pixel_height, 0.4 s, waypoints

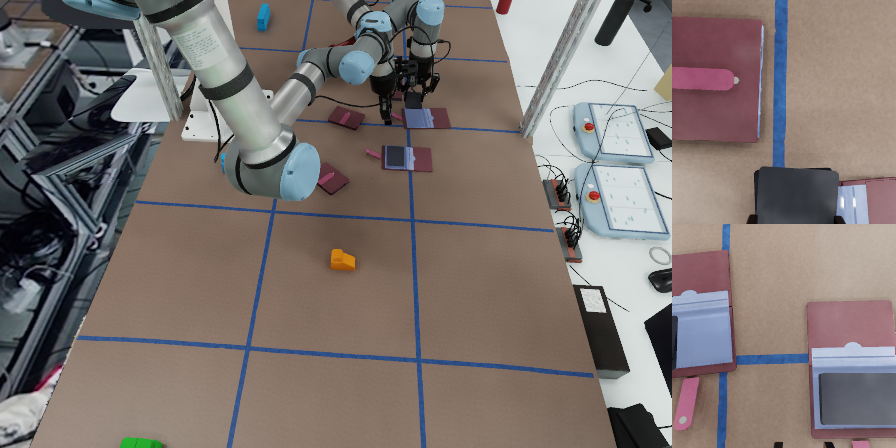R 171 898 1051, 21 98 -2, -11 0 -99, 31. L 273 944 1207, 0 100 0, 100 0 -8, 54. Camera 1001, 1 81 59, 100 -1 0

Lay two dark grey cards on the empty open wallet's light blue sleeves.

R388118103500499500501 L419105060500488500460
